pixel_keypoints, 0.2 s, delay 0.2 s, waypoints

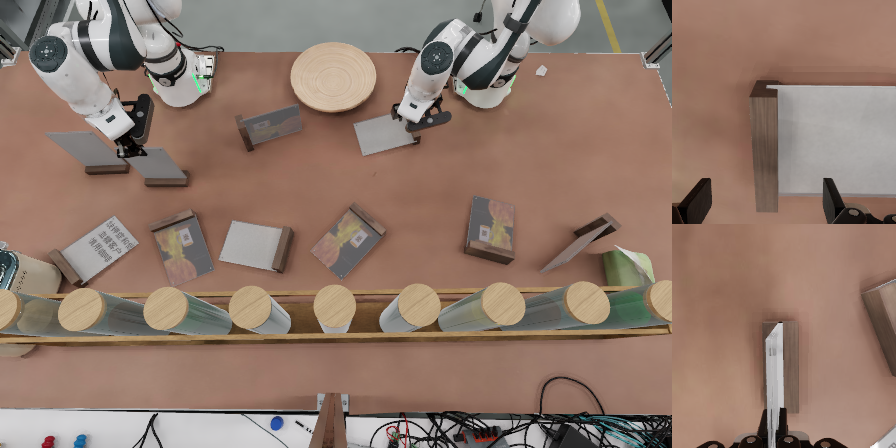R -534 -200 1001, -1 34 94, 2 94 -34, 7. L 239 -342 1139, 5 6 100, -97 26 4, 81. Camera 1046, 0 -35 -94

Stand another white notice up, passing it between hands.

R283351498308387497307395500 L582314499561343499589332499
